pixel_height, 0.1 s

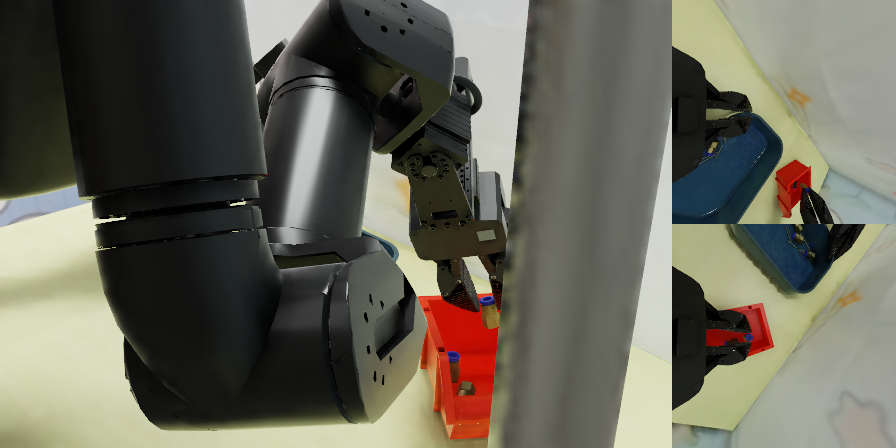R 149 409 721, 31 85 42, 95 -24 -21, 16. L -12 439 974, 71 70 -12, -8 -8 -99, 6. Camera 498, 0 41 91, 100 0 0

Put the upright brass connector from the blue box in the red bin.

R481330044496500503484 L326224059500500500495
